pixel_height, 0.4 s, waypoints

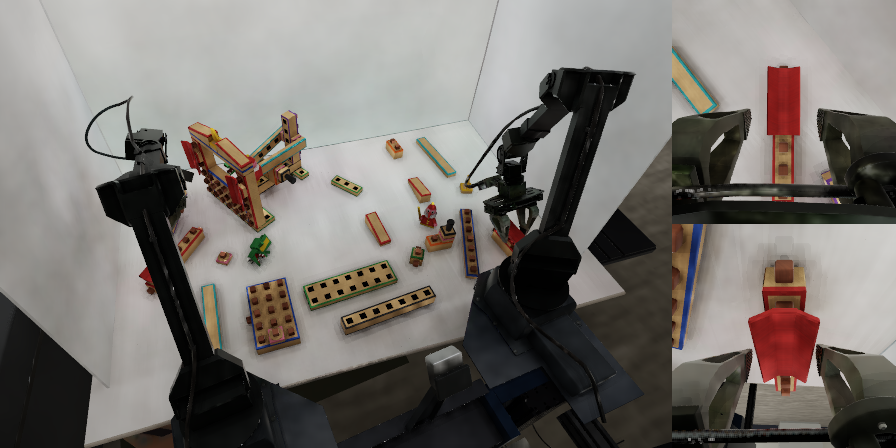R 444 771 615, 17 87 -47, 93 1 36, 54. L -419 681 555, -18 89 -43, -93 -1 37, 56. Camera 828, -1 76 65, 100 1 0

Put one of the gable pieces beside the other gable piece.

R515232067498500499501 L153233146500500500501
